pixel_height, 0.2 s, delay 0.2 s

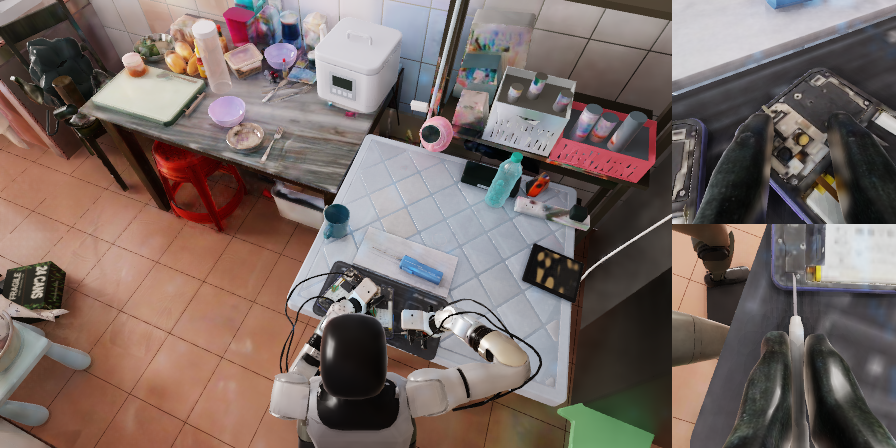R 179 1104 370, -54 84 10, 6 -8 99, 7. L 101 1122 499, 70 46 55, 62 0 -78, 27. Camera 1158, -2 83 55, 100 2 0

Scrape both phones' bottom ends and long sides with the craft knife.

R411327051501502498493 L377294030497499502499
